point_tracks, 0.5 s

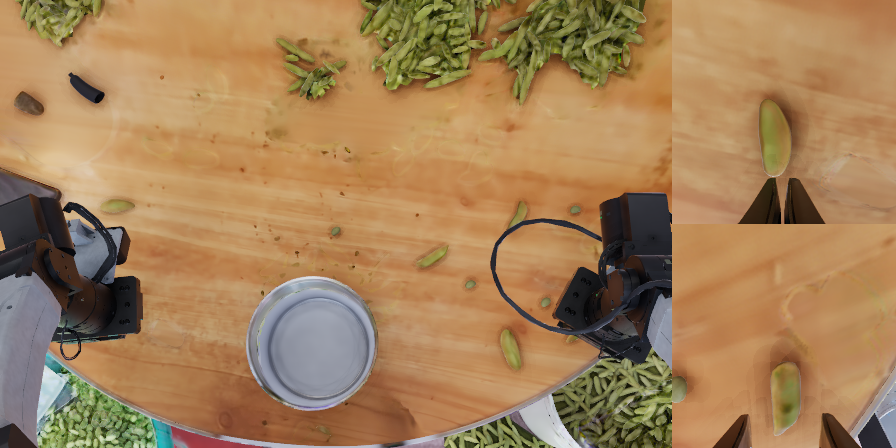R 299 120 783, 6 27 96, 85 49 -19, 29. L -268 119 817, 7 28 96, 99 -11 -4, 6. Camera 836, -6 -26 -96
0: (621.4, 310.0, 0.667)
1: (566.6, 313.8, 0.787)
2: (604.6, 335.1, 0.778)
10: (79.1, 303.8, 0.702)
11: (131.9, 318.1, 0.816)
12: (111.6, 320.3, 0.817)

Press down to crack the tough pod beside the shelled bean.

0: (616.6, 318.0, 0.680)
1: (572.6, 325.7, 0.797)
2: (591.2, 336.2, 0.793)
10: (86.2, 303.2, 0.722)
11: (144.5, 316.5, 0.836)
12: (107.6, 320.1, 0.838)
